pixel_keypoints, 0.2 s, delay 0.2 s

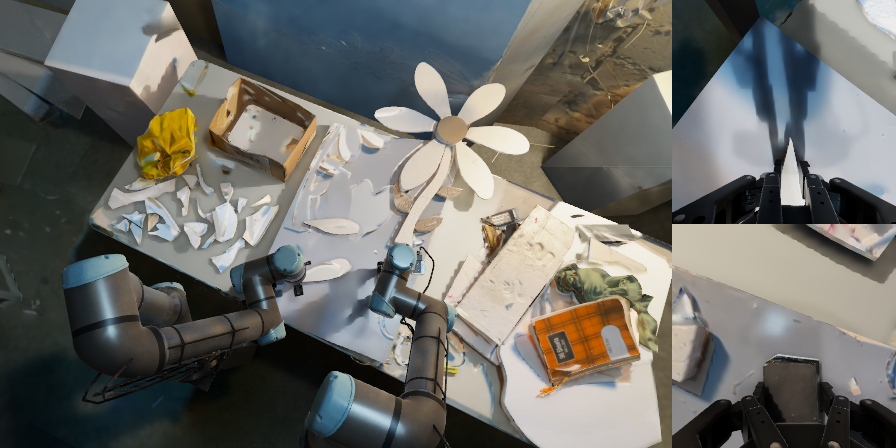R 173 170 1433, 0 28 96, -6 96 -28, 65. L -127 178 1421, -1 28 96, -22 -94 27, 22. Camera 1481, 1 -25 -97

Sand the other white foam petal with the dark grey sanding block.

R557567500553567496552587504 L458572500461577498462586502
